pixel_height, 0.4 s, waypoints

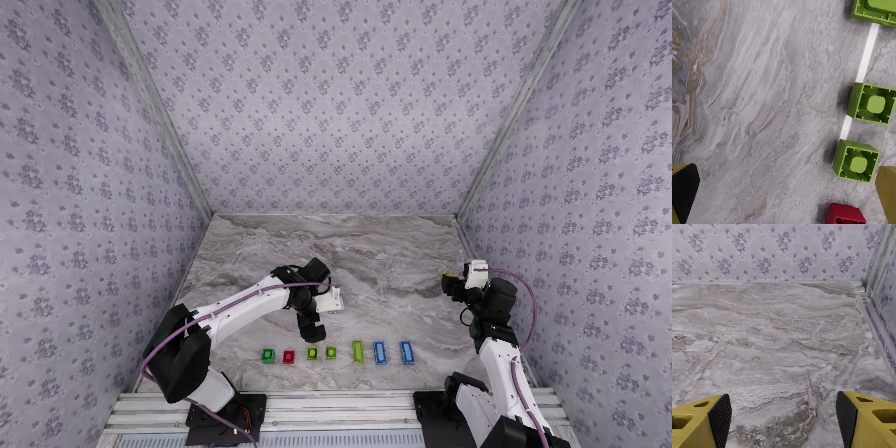R 390 691 439, -4 36 93, 100 1 4, 53. L -40 776 328, 26 97 3, 23 -3 -97, 92. Camera 875, 2 73 68, 100 -3 0

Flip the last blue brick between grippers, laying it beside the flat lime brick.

R456274184500500500501 L314314118504501489501
